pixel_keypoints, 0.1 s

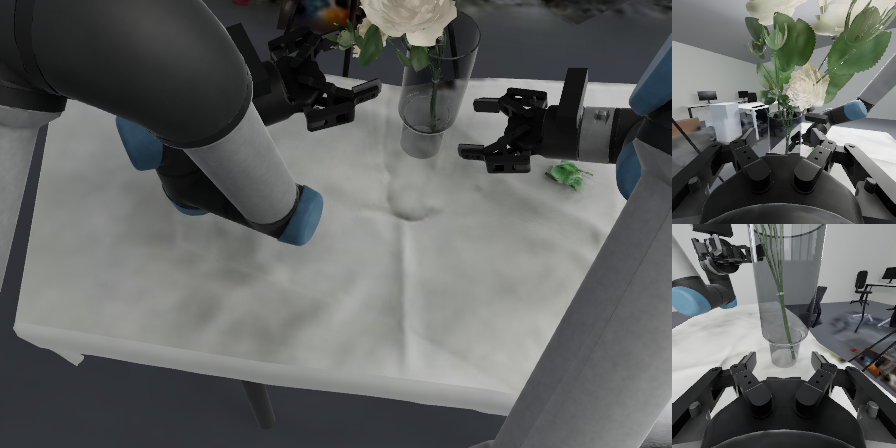R 199 -143 942, -89 -12 44, 35 -80 49, 85. L 30 -204 800, 91 -36 19, 41 80 -44, 85. Camera 797, 0 -52 -85

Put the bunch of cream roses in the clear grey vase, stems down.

done
